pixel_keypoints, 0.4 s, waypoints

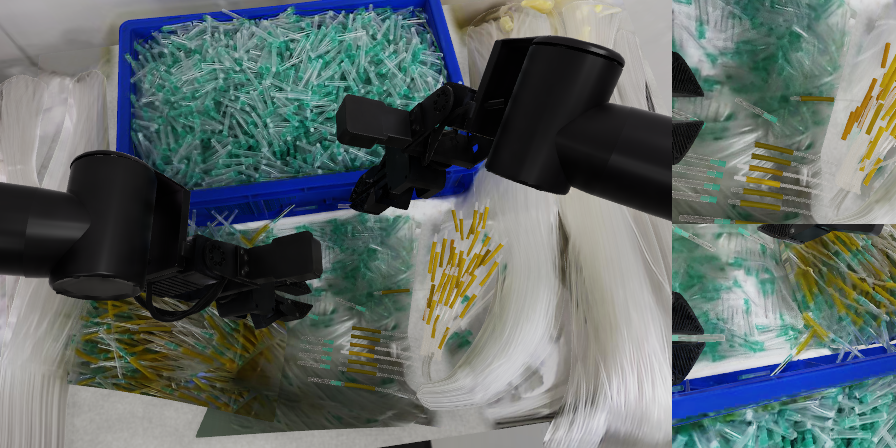R 37 -32 708, -44 33 84, -1 -93 36, 4. L -53 112 717, 44 28 86, 10 93 -35, 17. Camera 803, 0 -36 -93

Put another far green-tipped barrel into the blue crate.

R595316539548389535547372532 L503580550538619544533580545
